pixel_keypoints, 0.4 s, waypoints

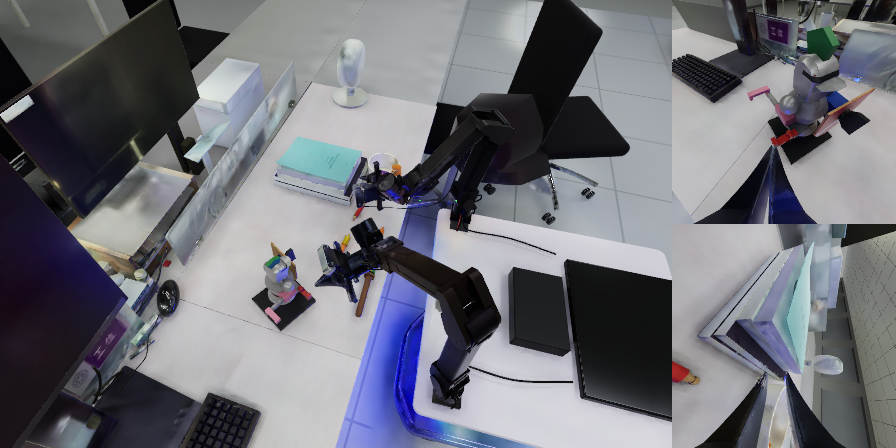R 92 -146 1288, -62 -33 72, -13 -85 -50, 20. L -43 154 980, -84 47 26, -24 -76 60, 0. Camera 1023, 0 -62 -79

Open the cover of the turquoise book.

R544470498519446481519435480 L523558500
